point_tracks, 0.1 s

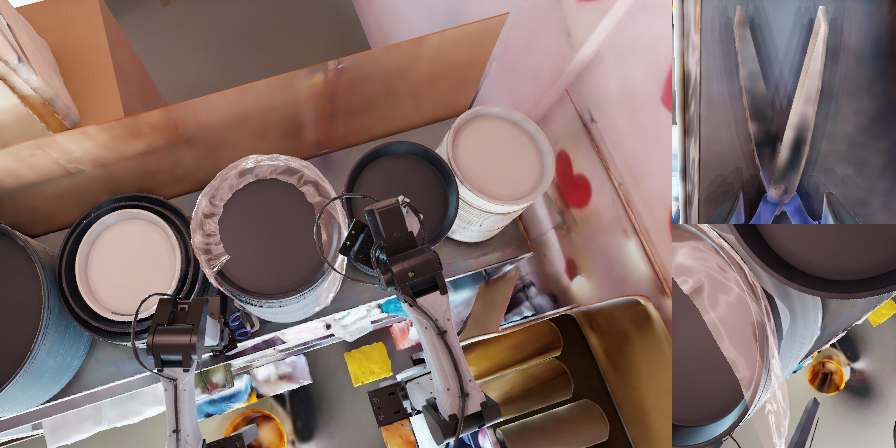R 69 48 1026, -20 -7 98, 87 45 21, 97. L -312 302 1492, -10 17 98, -43 -90 11, 35. Camera 1545, 0 -27 -96
0: (391.3, 258.1, 0.909)
1: (345.6, 235.9, 1.014)
2: (398.9, 263.1, 1.038)
10: (217.3, 335.4, 1.375)
11: (218.2, 324.9, 1.495)
12: (226.2, 343.2, 1.489)

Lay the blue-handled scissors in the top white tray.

0: (391.3, 258.2, 0.909)
1: (345.4, 236.0, 1.014)
2: (399.0, 263.3, 1.038)
10: (217.6, 334.2, 1.376)
11: (219.0, 323.1, 1.496)
12: (226.9, 341.5, 1.491)
